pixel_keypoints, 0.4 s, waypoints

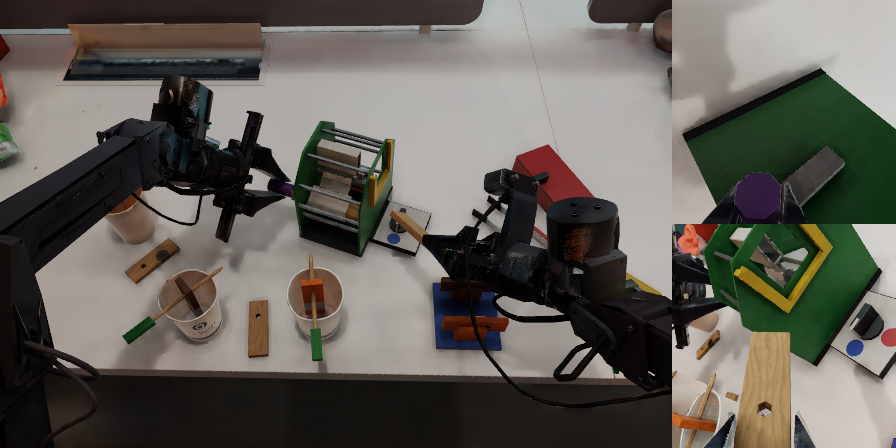R 121 24 677, -67 -23 71, 70 12 70, 25. L -77 -51 797, 63 14 77, 29 -95 -7, 18. Camera 711, -4 -57 -82

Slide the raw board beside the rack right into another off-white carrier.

R709517559605492530609499507 L379424508448435508443461507
